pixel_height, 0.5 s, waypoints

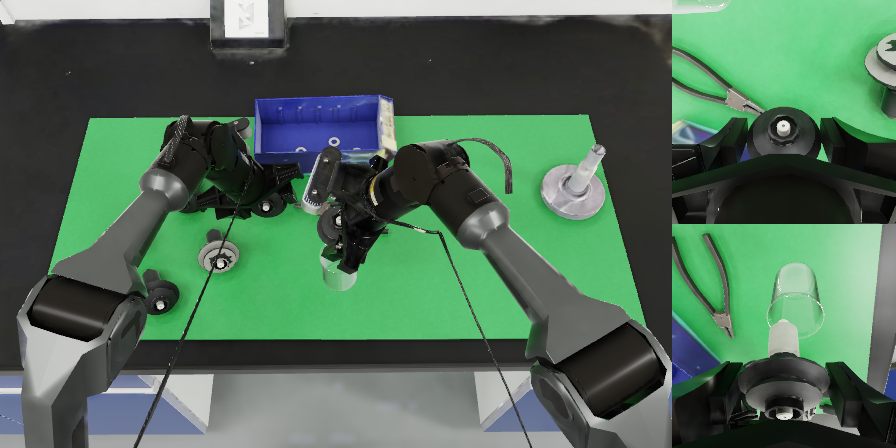R -2 700 394, -45 88 17, -28 4 -96, 64. L -117 774 481, 26 95 20, -94 29 -17, 65. Camera 849, -1 87 50, 100 1 0

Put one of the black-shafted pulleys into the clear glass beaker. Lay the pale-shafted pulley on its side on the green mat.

R400190151538458449459 L296206117469449460459
